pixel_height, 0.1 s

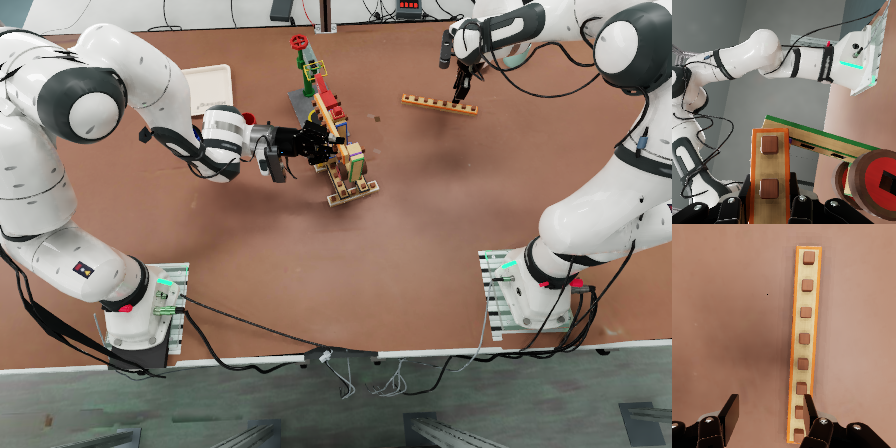R 370 926 836, -4 100 -3, 20 4 98, 58. L 4 802 557, 98 -9 -15, 6 98 -19, 32. Camera 1030, -1 92 39, 100 1 0

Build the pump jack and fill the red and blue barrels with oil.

R455094082502501498499 L340146227500500500468
